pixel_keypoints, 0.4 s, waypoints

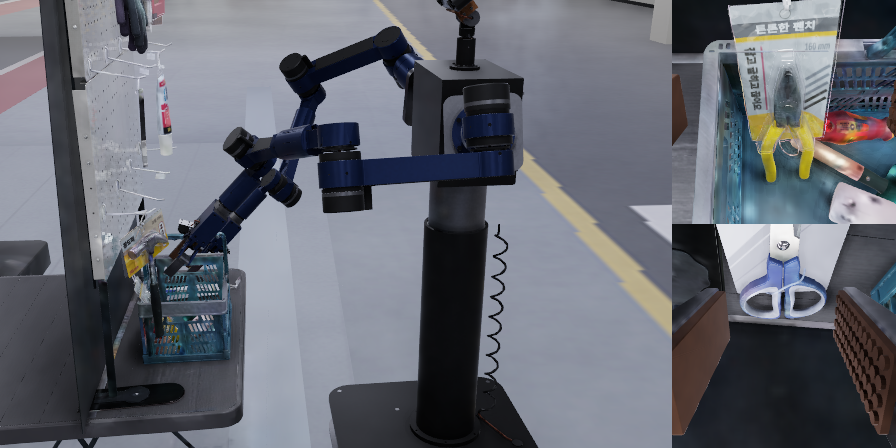R -396 119 2133, -67 73 9, 24 34 -91, 42. L -375 95 1772, -68 69 24, -7 -38 92, 74. Base. Camera 919, 0 -94 -34

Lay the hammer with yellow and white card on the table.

R387514500357555502359570498 L372504499341545501335573497 B500500500
